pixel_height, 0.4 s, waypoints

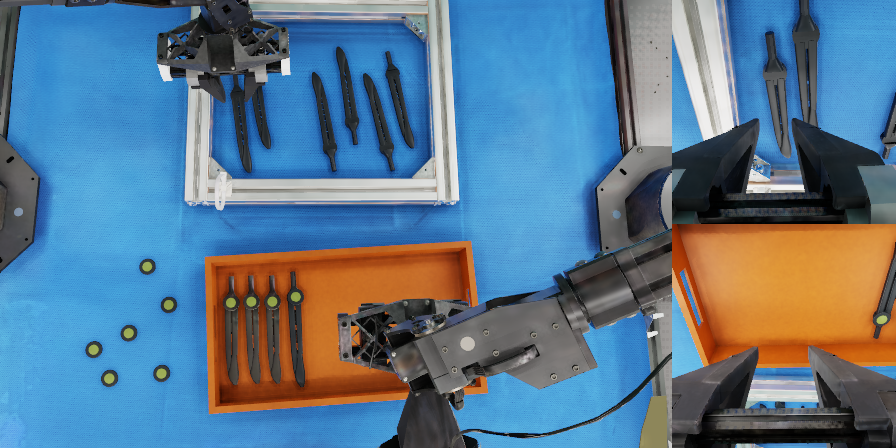R 103 665 17, 1 99 12, -100 2 -4, 38. L -100 729 317, 2 99 -14, 100 -1 7, 23. Camera 787, 4 98 19, 100 -4 0

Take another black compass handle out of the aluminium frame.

R402325122 L232091045499493500499
